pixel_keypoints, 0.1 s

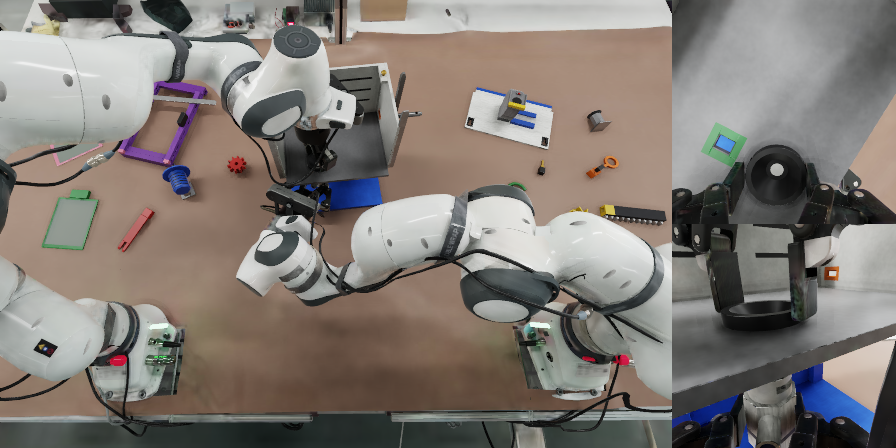R -44 -126 926, 40 -75 52, 91 39 -14, 38. L -45 -156 841, 2 35 94, 60 75 -30, 52. Camera 935, -1 -35 -94

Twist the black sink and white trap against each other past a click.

R463477490481426489488430495 L477361502484412509477399494
